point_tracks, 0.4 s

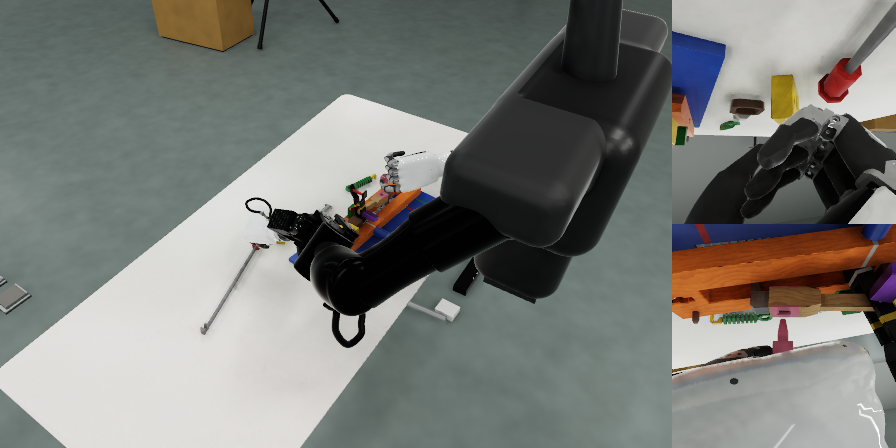R 113 -104 1262, -64 20 74, -65 38 -66, 16, tips -36 126 219, -31 160 204, -40 120 158, -60 125 150, -80 130 142. L -128 -8 1203, 22 -17 96, -97 -16 19, 34, tips 36 120 223, 31 170 207, 41 123 159, 61 128 151, 82 134 144. Camera 841, 0 -76 -65
0: (422.2, 166.2, 1.173)
1: (388.1, 177.9, 1.274)
2: (379.2, 182.8, 1.250)
3: (-0.036, 0.126, 0.219)
4: (-0.031, 0.160, 0.204)
5: (-0.040, 0.120, 0.158)
6: (-0.060, 0.125, 0.150)
7: (-0.080, 0.130, 0.142)
10: (260.4, 230.0, 1.088)
11: (268.0, 218.7, 1.209)
12: (290.7, 222.6, 1.198)
13: (0.036, 0.120, 0.223)
14: (0.031, 0.170, 0.207)
15: (0.041, 0.123, 0.159)
16: (0.061, 0.128, 0.151)
17: (0.082, 0.134, 0.144)

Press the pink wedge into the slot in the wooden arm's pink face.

0: (421.0, 170.9, 1.177)
1: (385.4, 183.2, 1.272)
2: (380.4, 186.0, 1.259)
10: (260.4, 230.0, 1.088)
11: (266.9, 218.4, 1.209)
12: (291.8, 222.7, 1.198)
13: (0.036, 0.121, 0.223)
